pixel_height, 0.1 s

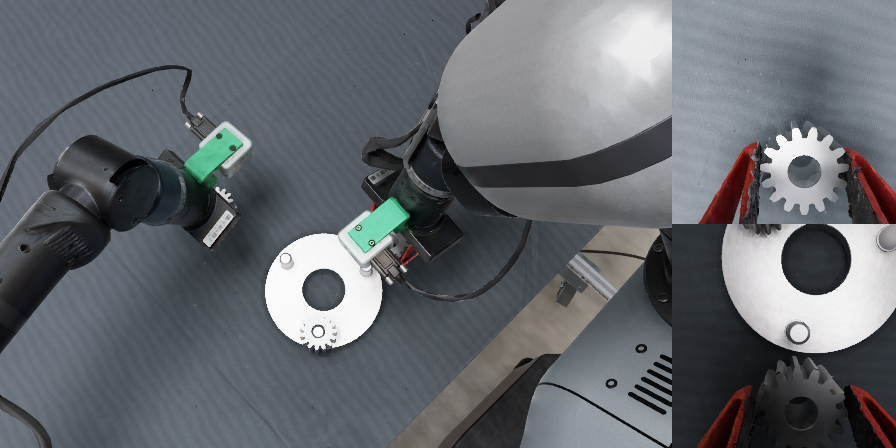R 63 740 222, -26 94 -21, -63 0 78, 42. L -140 755 268, 23 94 25, 75 0 -67, 42. Camera 805, 0 95 31, 100 0 0

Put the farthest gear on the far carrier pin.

R391239066500500500486 L213204058500500500486
